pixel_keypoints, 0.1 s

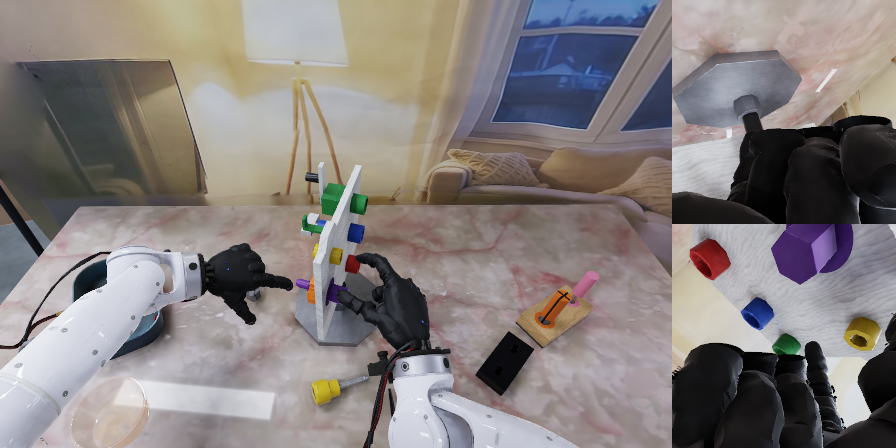R 31 94 594, -89 -37 25, -44 69 -57, 50, tips -27 -120 183, -23 -184 188, -18 -134 104, -4 -136 98, 14 -135 95. L -142 145 727, 41 79 45, 71 -59 39, 69, tips -20 107 201, -12 197 191, 1 131 108, 14 131 99, 30 132 94. Camera 720, 0 -71 -71

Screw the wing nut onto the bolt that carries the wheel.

R590628501528559504510618513t500500500 L399543488447586504407629508t500500500i500500500
